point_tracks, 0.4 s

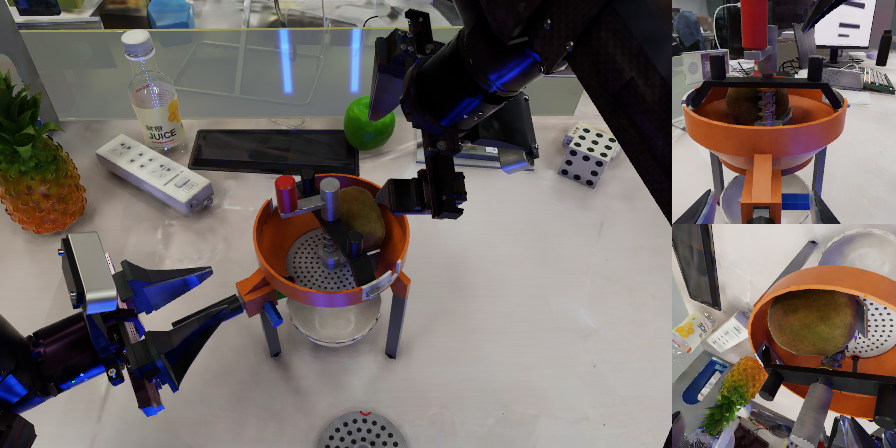R 37 -65 495, -44 30 85, 6 95 -30, 76. L -118 64 518, 88 -39 28, 48 67 -57, 44. Camera 604, 0 -65 -76
0: (464.9, 79.8, 0.393)
1: (373.5, 101.9, 0.509)
2: (382.9, 201.6, 0.480)
10: (76.9, 352.5, 0.485)
11: (220.7, 320.2, 0.500)
12: (196.6, 268.8, 0.536)

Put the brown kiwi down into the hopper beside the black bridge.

0: (462.0, 83.8, 0.397)
1: (372.7, 106.8, 0.514)
2: (382.5, 205.9, 0.483)
10: (65.8, 342.2, 0.470)
11: (214.8, 310.3, 0.485)
12: (189.9, 256.9, 0.522)
